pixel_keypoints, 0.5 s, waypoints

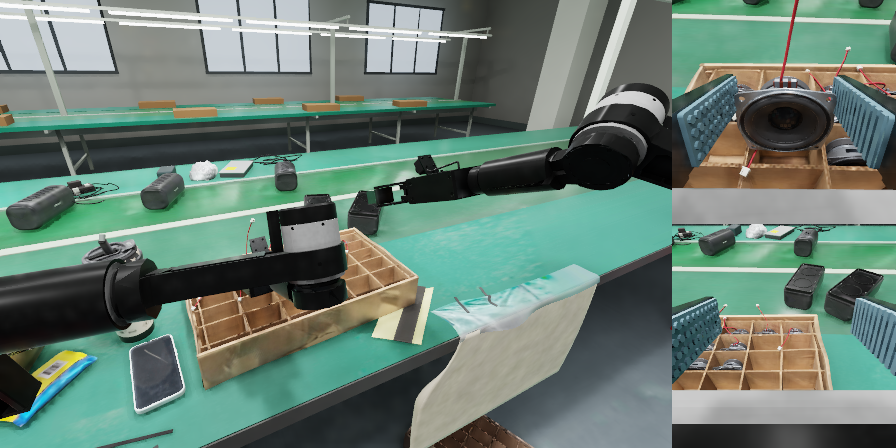R 103 -59 623, -45 0 90, 88 -19 44, 82. L -175 77 646, -46 1 89, 87 -21 45, 62. Base. Camera 495, 1 -90 -43

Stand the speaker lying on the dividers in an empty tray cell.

R596445500530461498573449502 L431586519426569502405577531 B500500500
